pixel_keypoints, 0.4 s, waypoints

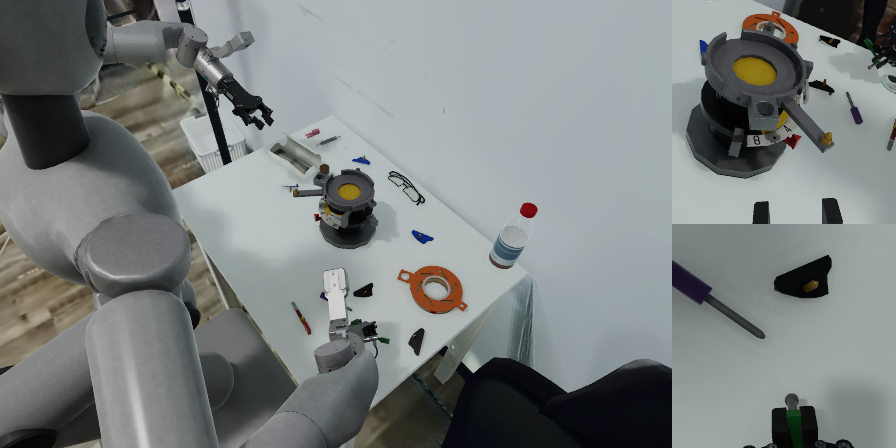R 44 214 874, 15 -5 99, 96 -25 -16, 7. L -177 -250 1007, 70 71 -4, -50 45 -74, 28. Camera 878, 0 -63 -78

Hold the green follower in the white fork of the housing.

R509637502508617501516610504 L405291482430349482440348483
